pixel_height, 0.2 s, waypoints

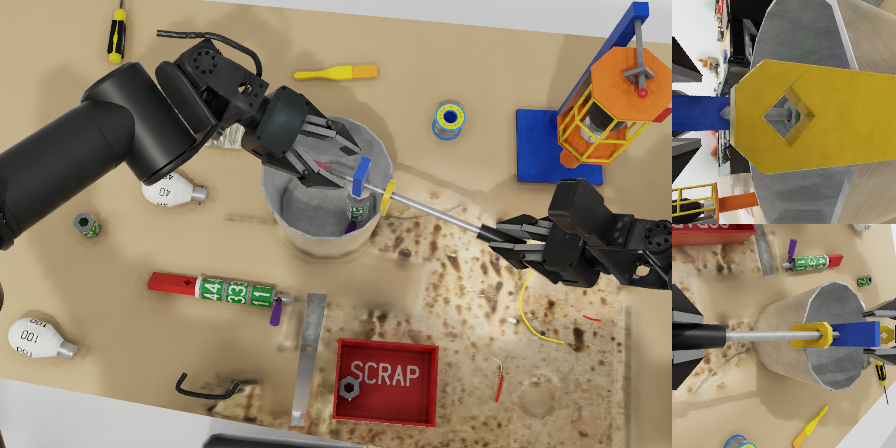R 216 905 234, -66 70 26, 39 3 92, 20. L 5 870 322, 80 48 -36, 40 1 92, 43. Camera 1087, 0 96 27, 100 0 0

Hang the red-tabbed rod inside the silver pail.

R507240182500500500480 L314160235492488499490
